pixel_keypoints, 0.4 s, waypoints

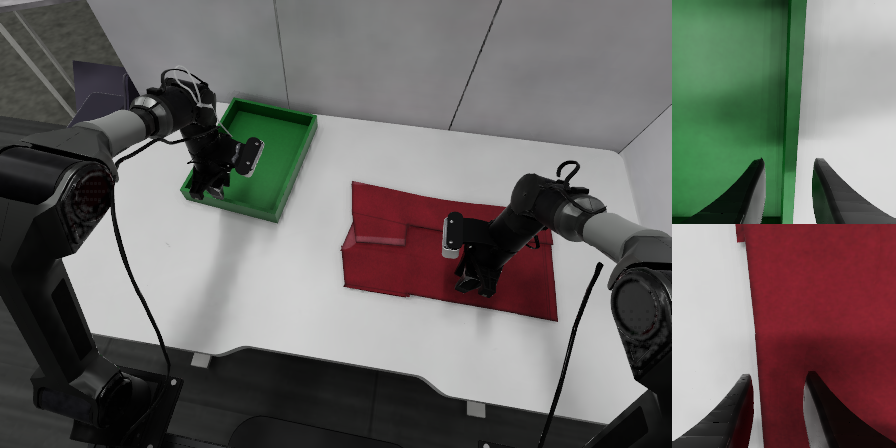R 231 100 691, -27 62 74, 22 -70 68, 26. L -230 -72 756, -4 51 86, -23 83 -50, 25. Camera 708, 0 -48 -88

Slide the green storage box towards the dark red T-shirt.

R662527495623604488622570495 L368387498380462497391433500
